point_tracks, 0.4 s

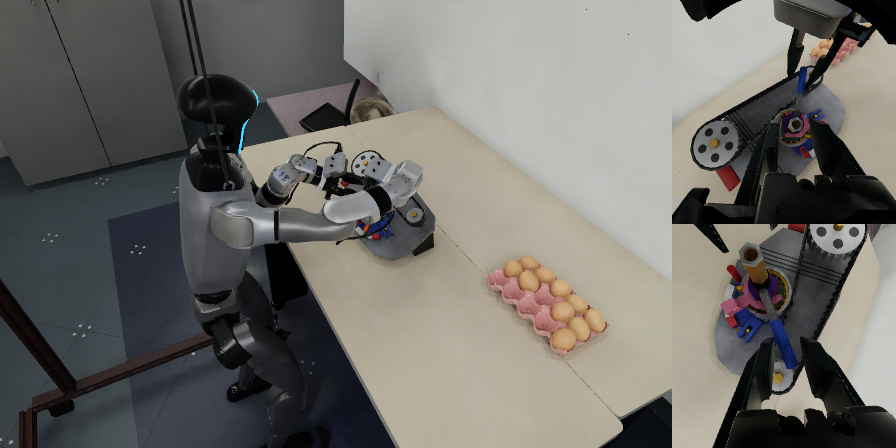R 146 -66 1125, -4 21 98, 54 -82 20, 26. L 57 -86 1135, 92 27 27, -12 88 -47, 31. Camera 863, 0 -74 -67
0: (405.3, 181.8, 1.008)
1: (391.1, 204.6, 1.120)
2: (400.9, 189.2, 1.130)
10: (313.2, 174.2, 1.103)
11: (358.1, 197.8, 1.123)
12: (360.2, 180.3, 1.147)

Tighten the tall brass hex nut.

0: (405.3, 181.8, 1.008)
1: (390.9, 204.8, 1.120)
2: (401.1, 189.0, 1.130)
10: (314.5, 172.4, 1.110)
11: (357.4, 199.5, 1.127)
12: (361.7, 181.6, 1.148)
